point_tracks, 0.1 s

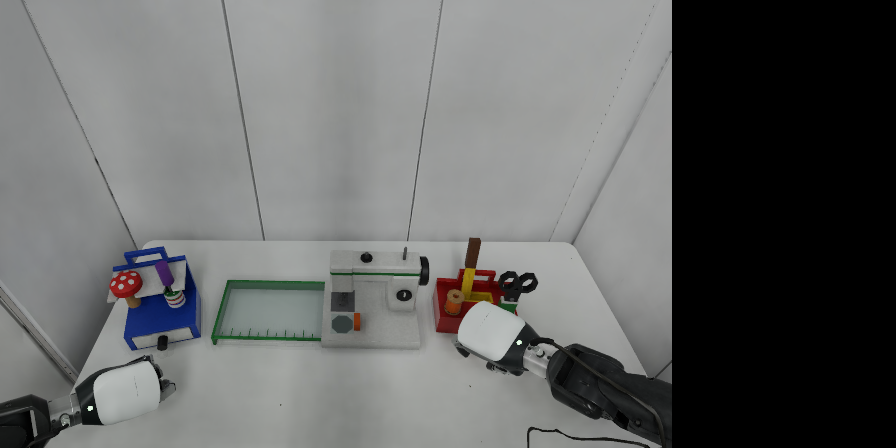R 264 251 774, 1 74 67, -80 -39 45, 32, tips -60 125 174, -54 181 166, -41 122 106, -59 127 97, -85 124 93. L -351 311 797, -12 14 98, 98 -15 14, 33, tips -5 126 186, -6 179 181, 5 124 115, 24 130 113, 45 130 116. Camera 828, -1 -74 -67
0: (494.1, 321.5, 0.693)
1: (492.0, 366.8, 0.762)
2: (465.0, 351.6, 0.786)
3: (-0.060, 0.125, 0.174)
4: (-0.054, 0.181, 0.166)
5: (-0.041, 0.122, 0.106)
6: (-0.059, 0.127, 0.097)
7: (-0.085, 0.124, 0.093)
10: (129.1, 404.4, 0.679)
11: (166.6, 383.7, 0.800)
12: (137.9, 389.2, 0.793)
13: (-0.005, 0.126, 0.186)
14: (-0.006, 0.179, 0.181)
15: (0.005, 0.124, 0.115)
16: (0.024, 0.130, 0.113)
17: (0.045, 0.130, 0.116)

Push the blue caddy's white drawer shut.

done
